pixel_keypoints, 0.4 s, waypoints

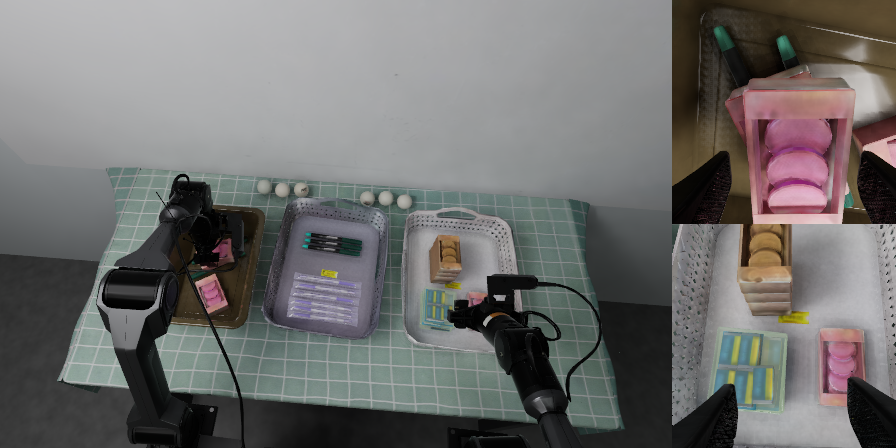R 280 166 859, -2 -8 100, 100 3 2, 61. L -292 60 1011, -2 50 87, 11 86 -49, 71. Camera 980, 2 -49 -87

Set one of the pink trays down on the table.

R670710460623656461668657460 L367502501379567499380512502
